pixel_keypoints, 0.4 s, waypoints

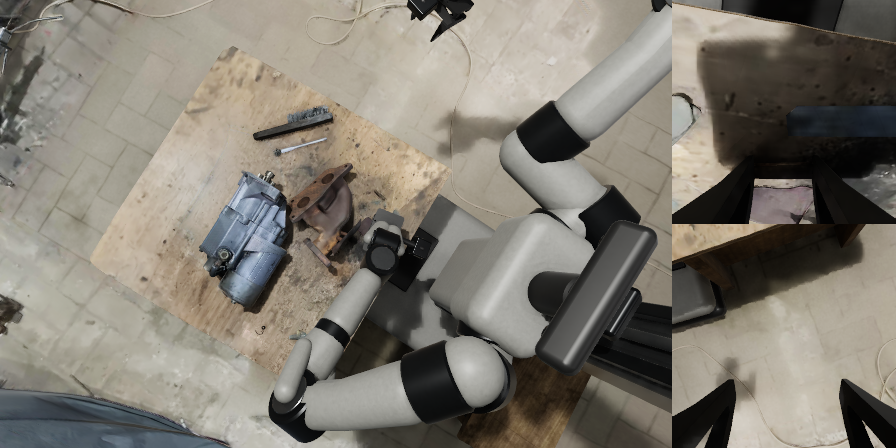R 191 -425 873, -32 34 88, -65 -76 6, 61. L 108 28 1009, 0 7 100, -37 93 -7, 33. Camera 1021, 0 -7 -100

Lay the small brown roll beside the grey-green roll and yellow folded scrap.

R621138500602228500575184500 L550522468540538472547511472
